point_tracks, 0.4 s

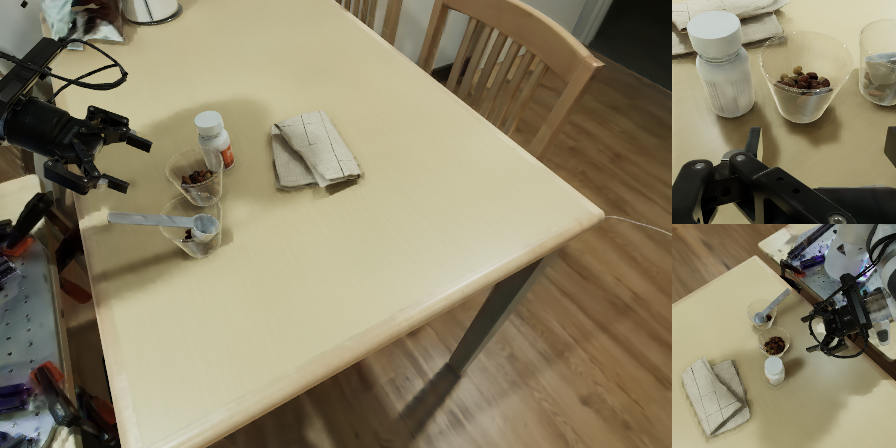R -307 -88 625, 86 37 35, -8 78 -62, 88. Camera 495, 0 -62 -78
0: (56.2, 133.7, 0.583)
1: (153.3, 145.4, 0.659)
2: (126.8, 192.9, 0.592)

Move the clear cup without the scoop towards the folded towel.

0: (59.2, 131.5, 0.585)
1: (155.6, 142.9, 0.661)
2: (130.1, 189.6, 0.593)
